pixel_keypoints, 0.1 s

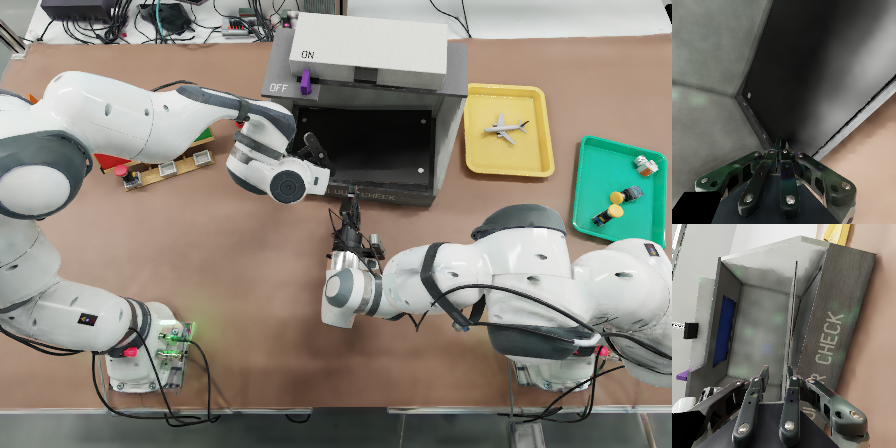R 48 -82 1012, 12 -93 34, 26 36 89, 30. L -116 -171 1073, -6 -30 95, 50 82 29, 0. Camera 1042, -1 -35 -94

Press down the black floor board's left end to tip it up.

R513517500515448496520462504 L458421512462421513458412514
